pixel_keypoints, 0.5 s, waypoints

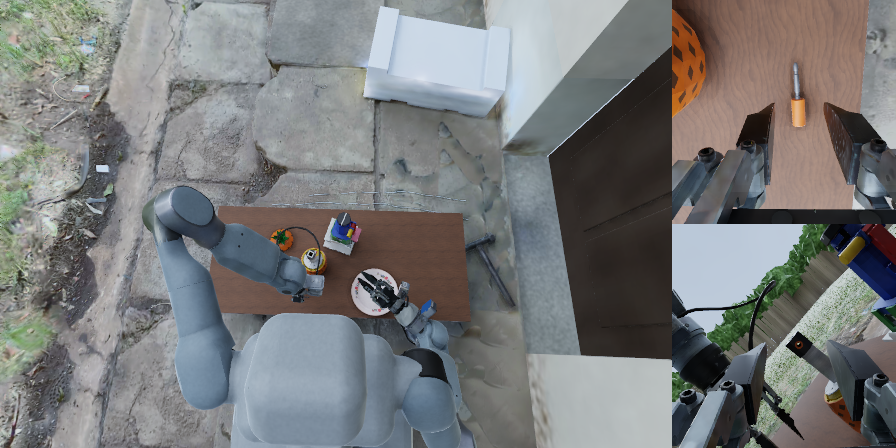R 86 173 1189, -77 -63 2, 32 -37 87, 42. L -117 242 1283, 3 34 94, -8 94 -33, 32. Camera 1529, 0 -31 -95

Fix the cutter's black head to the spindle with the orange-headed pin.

R555614500524587496529571504 L463601546467616545468599541
